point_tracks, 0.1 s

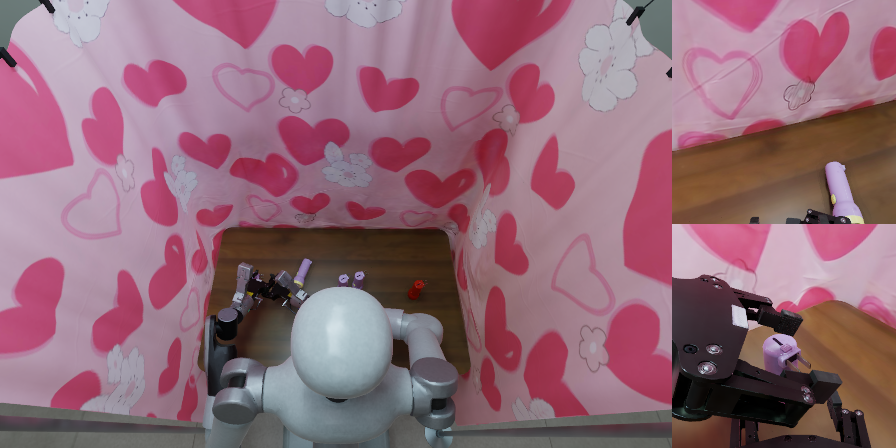R -257 226 1350, -81 -28 51, 54 -70 47, 61. L -262 190 1293, 26 -45 85, 95 26 -15, 56. Camera 1364, 0 -51 -86
0: (292.0, 295.9, 1.289)
1: (261.5, 292.2, 1.331)
2: (275.0, 275.4, 1.369)
10: (248.3, 297.0, 1.191)
11: (273.6, 279.2, 1.287)
12: (254.1, 273.3, 1.299)

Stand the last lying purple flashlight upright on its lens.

0: (297.5, 293.0, 1.285)
1: (266.6, 289.2, 1.327)
2: (280.4, 273.0, 1.368)
10: (252.0, 294.9, 1.191)
11: (277.7, 277.9, 1.288)
12: (257.0, 271.4, 1.300)
